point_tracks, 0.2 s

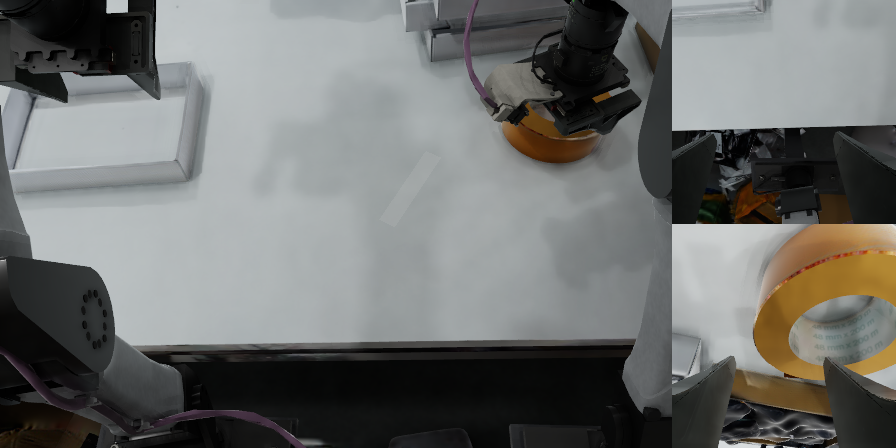R 316 -144 798, 9 51 85, -38 -77 51, 67. L -212 -130 585, 9 7 99, 100 -2 -9, 87. Camera 721, -9 -51 -86
0: (614.2, 37.3, 0.696)
1: (607.4, 134.3, 0.776)
2: (567.5, 87.4, 0.820)
10: (32.2, 36.4, 0.466)
11: (162.4, 81.6, 0.580)
12: (51.1, 85.9, 0.590)

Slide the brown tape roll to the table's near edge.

0: (611.0, 47.8, 0.705)
1: (605.1, 142.3, 0.785)
2: (565.8, 96.3, 0.829)
10: (32.1, 36.4, 0.466)
11: (162.4, 81.5, 0.580)
12: (51.1, 85.9, 0.590)
